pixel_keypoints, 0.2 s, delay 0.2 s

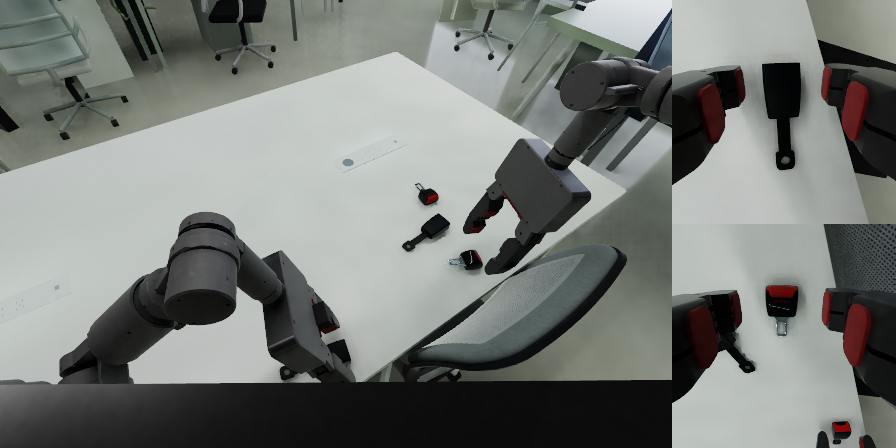R 383 62 833, -13 63 77, 19 78 -60, 106. L 3 278 702, 34 59 73, 21 71 -68, 106. Base. Head 0 52. Camera 765, 0 -62 -79

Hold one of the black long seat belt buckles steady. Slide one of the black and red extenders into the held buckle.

R671490503637507500657562505 L470669460500735484485647471 B500500500
